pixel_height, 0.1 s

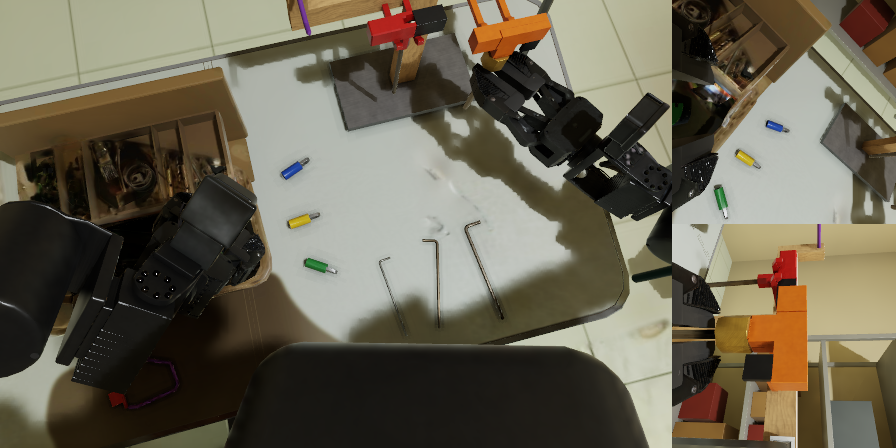R 208 627 371, -71 -1 70, 70 2 71, 12. L -139 607 148, 9 82 56, 82 26 -52, 46. Camera 780, 0 97 23, 100 0 0

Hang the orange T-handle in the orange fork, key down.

R487065153500500500488 L224221173500500500501
